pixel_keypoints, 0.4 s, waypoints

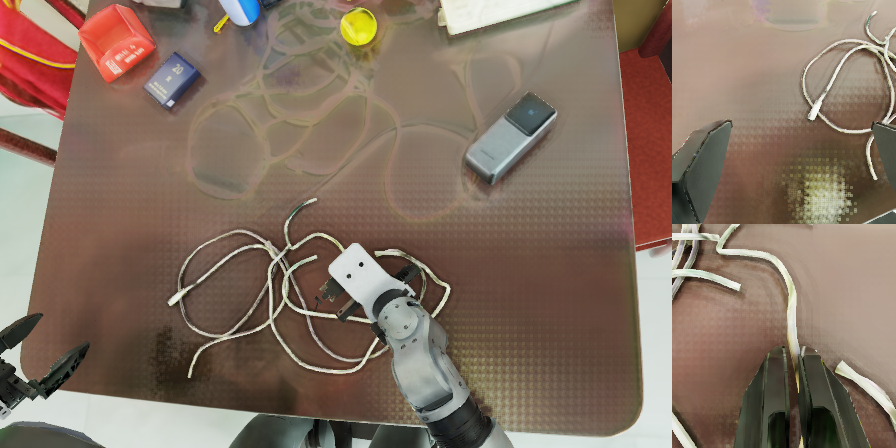R 31 62 712, -35 -37 86, 74 -67 1, 4. L -356 142 643, 49 -58 65, 87 36 -33, 82. Camera 727, -22 -24 -95

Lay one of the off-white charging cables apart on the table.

R532542212491499274504482274 L140780500
